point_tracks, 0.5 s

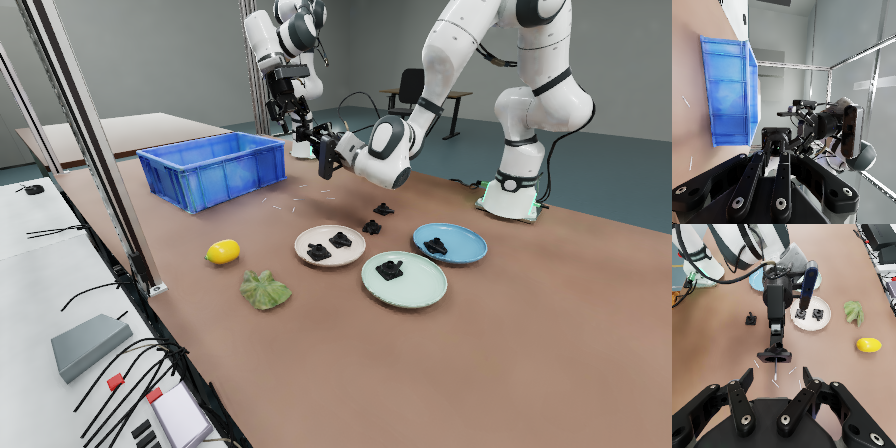R -129 -307 950, 33 92 20, -67 38 -64, 83. L -88 -282 928, -73 -47 49, 11 -80 -59, 18. Camera 479, 0 -87 -49
0: (283.3, 93.2, 0.926)
1: (308.1, 127.8, 0.983)
2: (284.5, 133.1, 0.917)
10: (336.0, 148.5, 0.869)
11: (308.8, 129.9, 0.917)
12: (308.2, 141.5, 0.940)

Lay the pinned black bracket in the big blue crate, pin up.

0: (276.2, 94.2, 0.943)
1: (308.3, 120.3, 0.961)
2: (284.2, 124.7, 0.895)
10: (334.3, 149.1, 0.864)
11: (307.8, 127.2, 0.903)
12: (306.6, 133.2, 0.916)
